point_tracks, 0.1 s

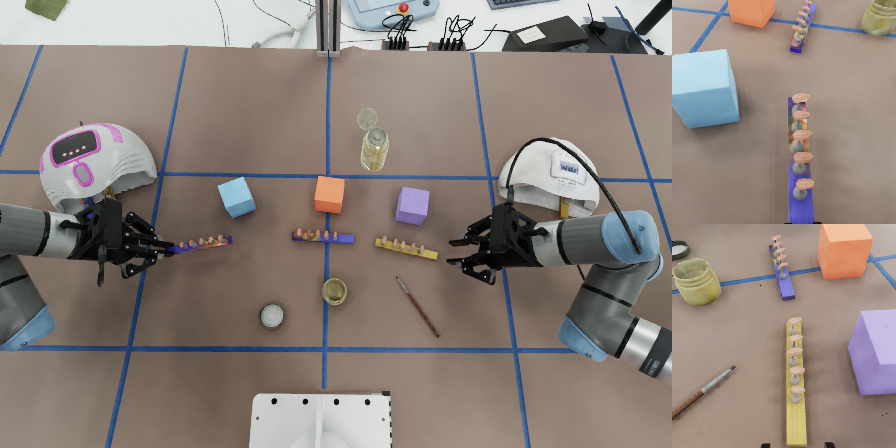R 249 60 768, -60 14 79, 23 -91 34, 38. L -355 53 765, 57 18 80, 19 92 -34, 17. Camera 796, 2 -35 -94
0: (510.1, 247.5, 0.674)
1: (452.7, 265.5, 0.759)
2: (456.1, 239.7, 0.778)
10: (105.1, 241.4, 0.669)
11: (167.0, 257.7, 0.759)
12: (166.4, 241.0, 0.772)

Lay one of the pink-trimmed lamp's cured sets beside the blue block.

0: (510.1, 247.5, 0.674)
1: (452.7, 265.4, 0.759)
2: (456.1, 239.7, 0.778)
10: (128.6, 218.8, 0.675)
11: (185.9, 240.6, 0.763)
12: (187.4, 231.5, 0.770)
